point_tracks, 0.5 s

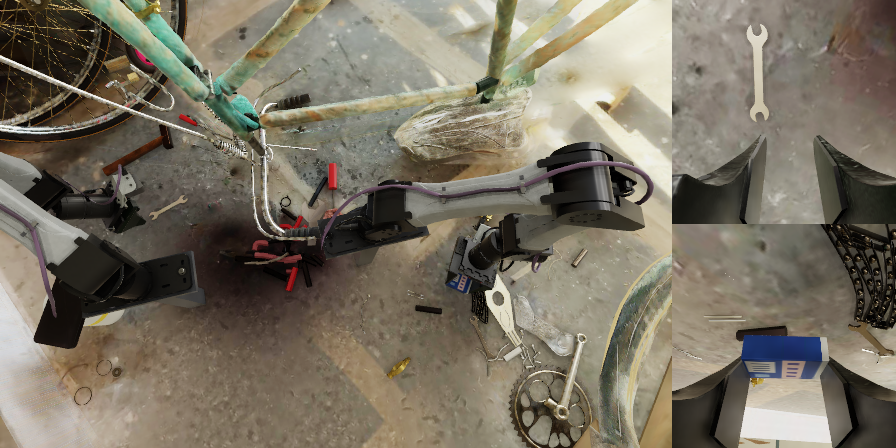R 312 148 905, -13 43 89, 91 40 -6, 55. L -513 -26 931, 50 -6 86, 55 79 -27, 39. Camera 988, 0 -29 -96
0: (483.2, 267.2, 0.798)
1: (445.6, 276.6, 0.907)
2: (473.5, 288.9, 0.903)
10: (87.6, 216.0, 0.827)
11: (143.1, 223.1, 0.923)
12: (134.0, 205.3, 0.939)

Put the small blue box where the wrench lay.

0: (479.4, 238.0, 0.821)
1: (452.5, 253.8, 0.930)
2: (464.8, 259.6, 0.926)
10: (87.6, 216.0, 0.827)
11: (143.1, 223.3, 0.923)
12: (133.9, 205.4, 0.939)
